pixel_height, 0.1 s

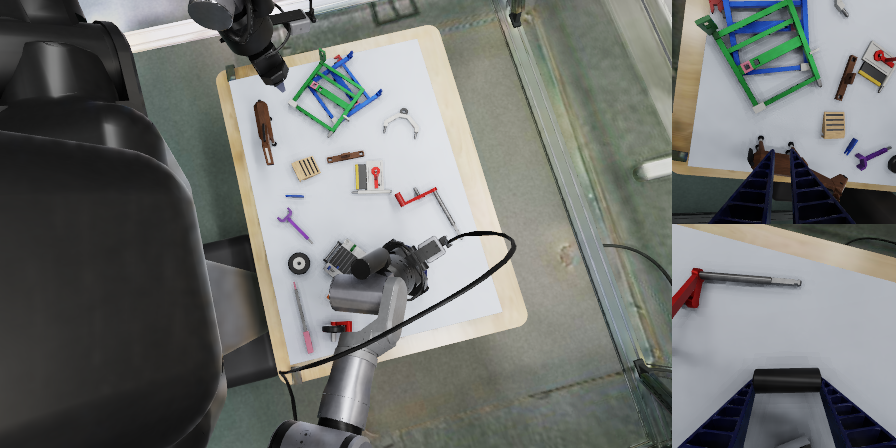R 183 965 80, 49 81 32, 55 0 -83, 62. L -117 841 442, 27 96 -7, 49 -20 -85, 17. Camera 995, 0 99 17, 100 0 0

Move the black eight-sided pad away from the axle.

R420277044501504500459 L281085155500500500499
